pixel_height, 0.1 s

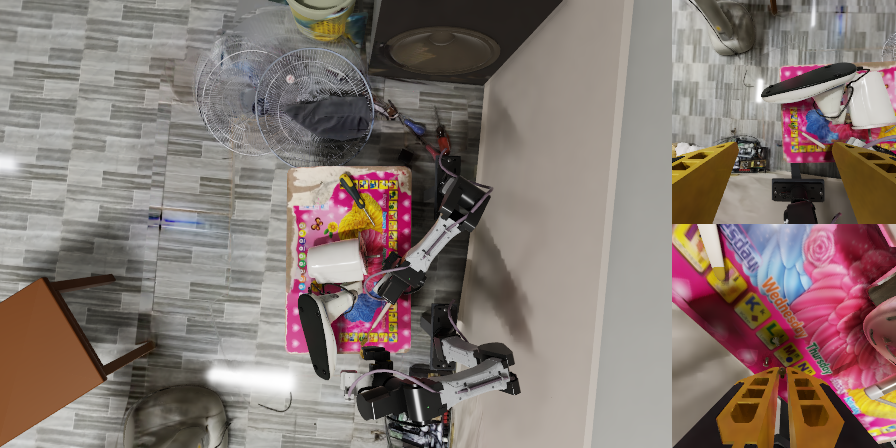R 191 1488 -80, -1 100 -2, -81 0 58, 6. L 71 1219 -337, -44 90 0, 3 1 100, 94. Camera 1529, 0 100 4, 100 0 0

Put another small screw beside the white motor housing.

R396267023503501499496 L363374310500500500499
